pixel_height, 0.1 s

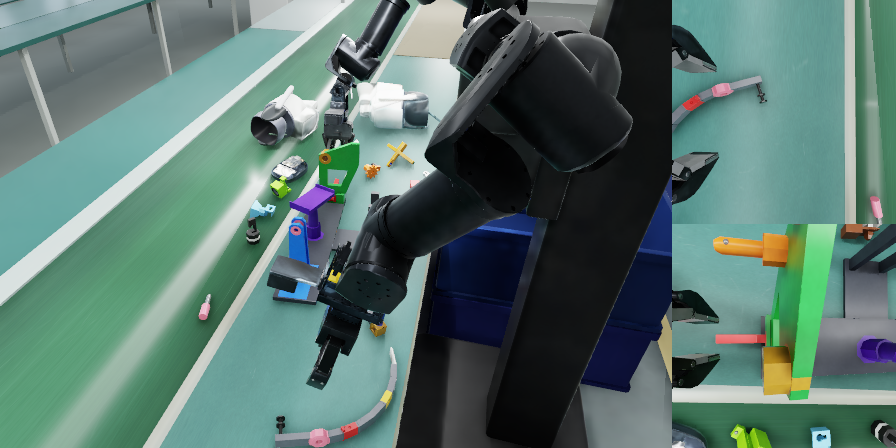R 4 694 1310, -4 96 -26, -99 0 16, 32. L -25 650 529, -33 94 -4, 19 11 98, 80. Camera 788, 0 57 82, 100 0 0

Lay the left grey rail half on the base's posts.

R338163094500500500501 L317394101505481483501
